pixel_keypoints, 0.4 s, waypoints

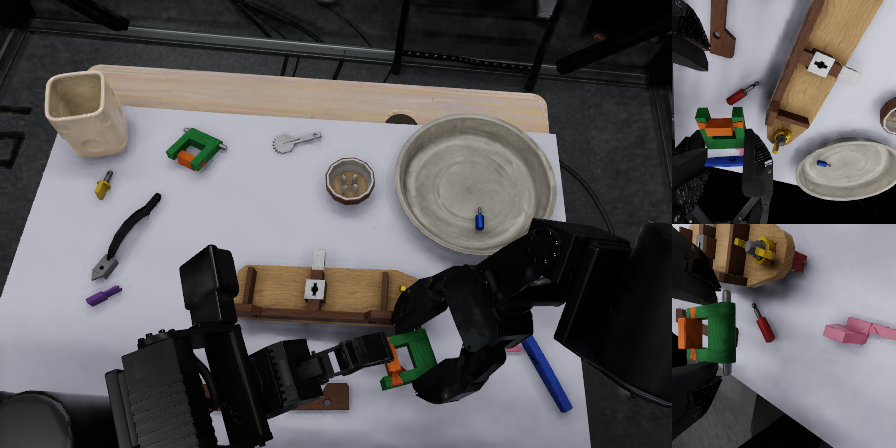R 86 157 637, -48 54 69, 25 84 -48, 55. L 21 159 603, 58 10 81, 74 -47 -48, 75. Camera 759, 0 -41 -91

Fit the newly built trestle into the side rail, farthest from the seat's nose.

R621567495552626475560665504 L441734508552688494484717511
